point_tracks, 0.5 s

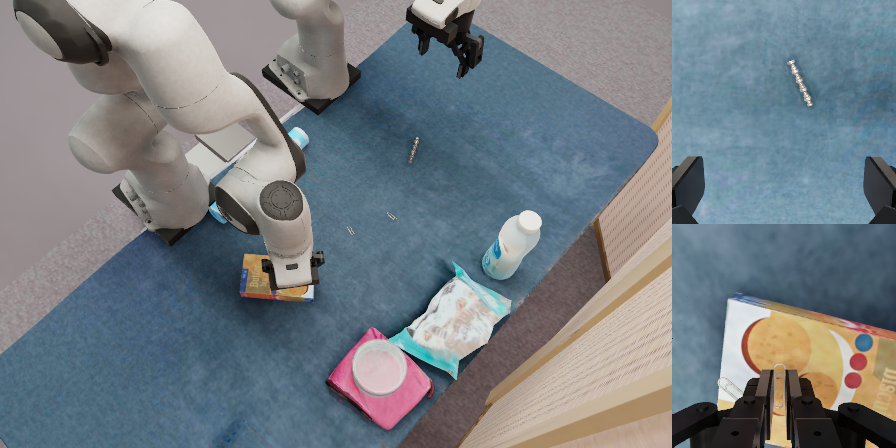R -86 106 1183, 0 44 90, -99 13 -6, 7. L 210 -320 1102, 2 47 88, -74 -59 33, 85. Camera 1163, 0 -45 -89
0: (291.2, 251.6, 1.075)
1: (301.8, 273.0, 1.184)
2: (289.0, 274.8, 1.182)
10: (452.2, 13.2, 0.996)
11: (421.3, 48.9, 1.119)
12: (464.0, 75.2, 1.085)

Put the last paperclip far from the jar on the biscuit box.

0: (292.2, 258.8, 1.081)
1: (301.1, 280.5, 1.188)
2: (291.8, 281.9, 1.187)
